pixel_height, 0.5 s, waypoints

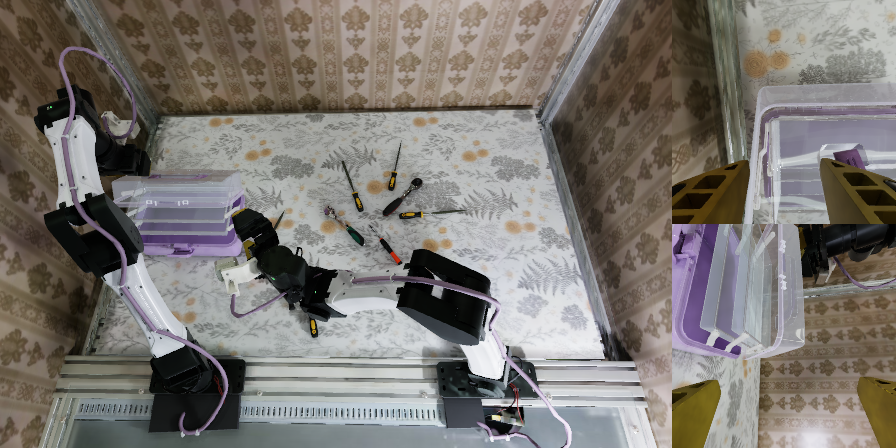R -224 756 409, -65 12 75, 0 -99 16, 93. L -506 775 579, 1 98 22, 100 -1 -3, 45. Camera 954, -4 87 49, 100 5 0

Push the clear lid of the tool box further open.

R231219205512492496500 L133172186498498501486
